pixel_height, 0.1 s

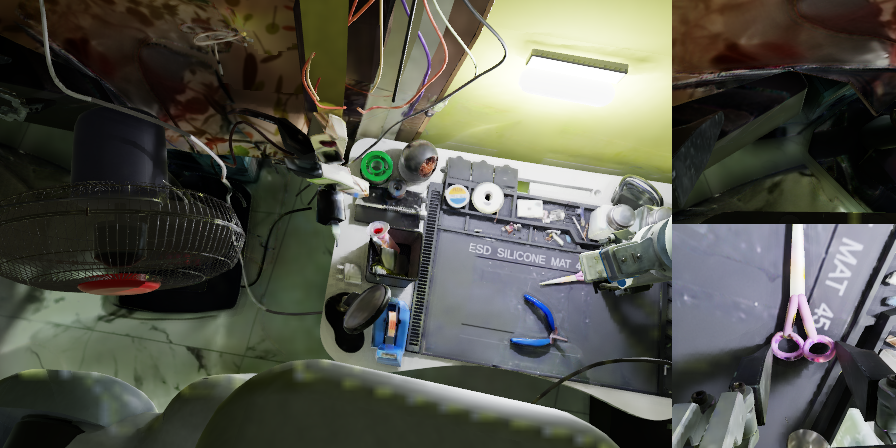R 426 958 159, -1 100 4, -22 -4 97, 43. L -451 813 419, 39 82 42, 74 0 -68, 101. Camera 974, 0 97 24, 100 0 0

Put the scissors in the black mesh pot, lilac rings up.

R599273016499501500457
